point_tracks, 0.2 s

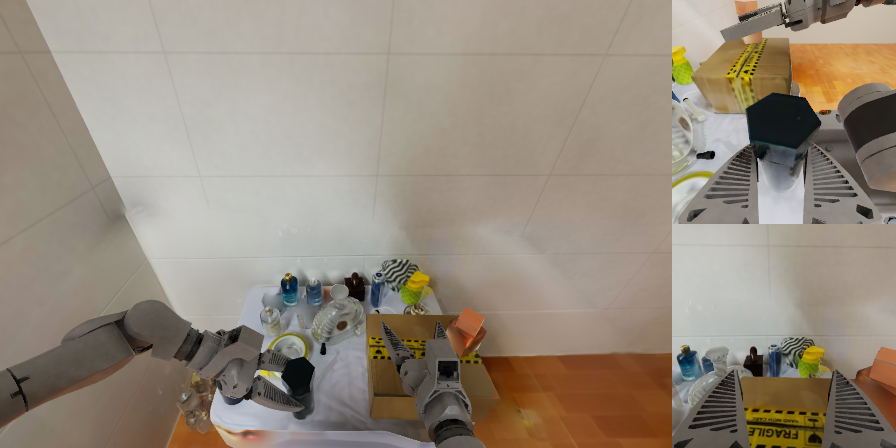R 176 241 638, 0 -31 95, 100 0 0, 119. L -83 361 597, 76 54 36, 0 55 -84, 65. Base. Camera 743, 0 -84 -55
0: (426.6, 367.8, 0.524)
1: (381.0, 326.2, 0.638)
2: (440.0, 326.5, 0.638)
10: (250.6, 368.9, 0.554)
11: (295.9, 409.4, 0.562)
12: (300.3, 368.7, 0.633)
base: (0.000, 0.000, 0.000)

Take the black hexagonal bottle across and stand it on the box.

0: (426.7, 367.7, 0.524)
1: (380.8, 326.2, 0.638)
2: (440.2, 326.5, 0.638)
10: (263.2, 351.9, 0.572)
11: (309.2, 385.1, 0.588)
12: (309.7, 352.8, 0.650)
